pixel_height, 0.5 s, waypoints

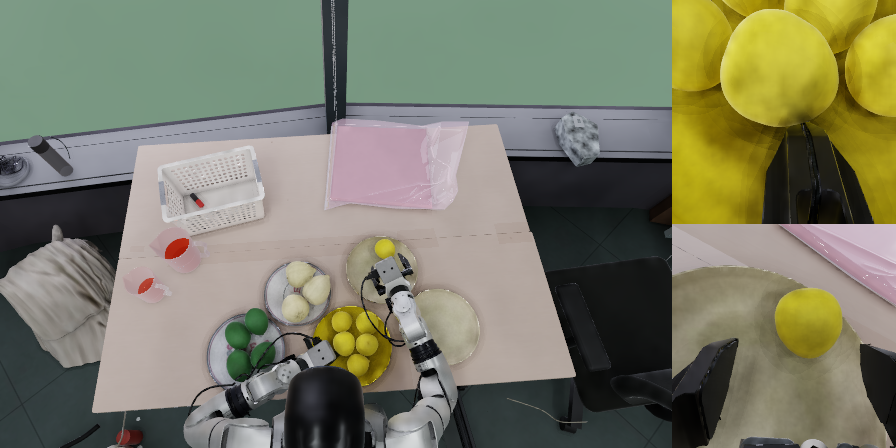R 126 1034 398, -18 45 88, 90 -29 34, 73. L -9 1083 171, 70 59 40, 48 1 -87, 0. Camera 1097, -1 90 44, 100 1 0

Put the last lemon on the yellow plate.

R388258071504500500501 L334357004497500503500
